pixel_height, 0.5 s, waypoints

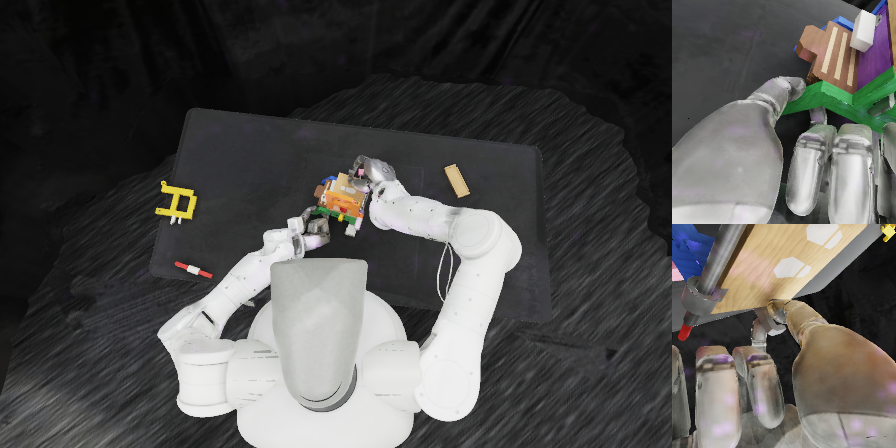R 39 1163 520, -55 79 27, -42 2 -91, 11, tips -40 -85 194, -39 -101 194, -24 -78 98, -3 -82 92, 18 -87 80. L -64 1247 432, 24 15 96, 85 45 -28, 16, tips -42 81 194, -42 104 194, -25 75 101, -5 78 96, 15 80 86. Camera 1288, -1 96 30, 100 1 0

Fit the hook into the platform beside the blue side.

R353175125500499500520t495508504i497490504r500500500 L319210042500500500484l500500500
